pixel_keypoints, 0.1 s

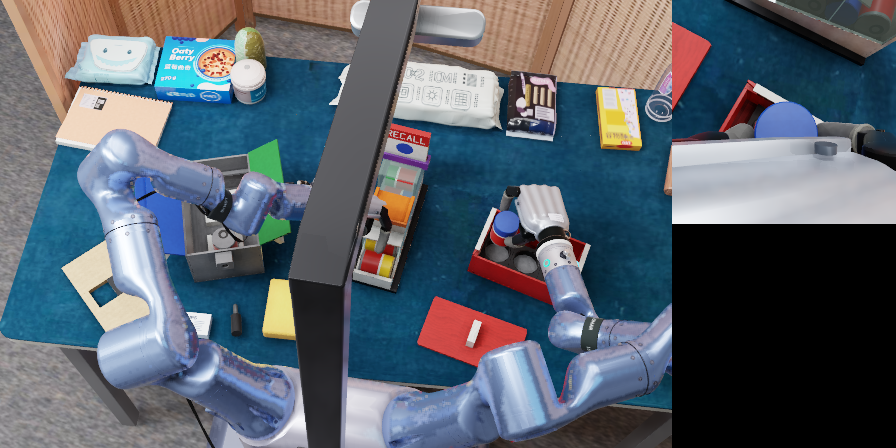R 312 1 1518, -49 27 83, -5 -96 28, 46, tips -23 72 136, -29 136 135, -29 83 76, -47 87 73, -63 88 64. L 51 53 1470, 26 93 25, 69 -36 63, 58, tips 33 71 137, 38 147 134, 36 85 76, 53 87 71, 71 91 66. Camera 1463, 0 -48 -87

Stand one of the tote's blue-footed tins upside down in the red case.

R717476513670522513668490509t500500500m500500500r500500500 L512449500544531501513558498t500500500i500500500
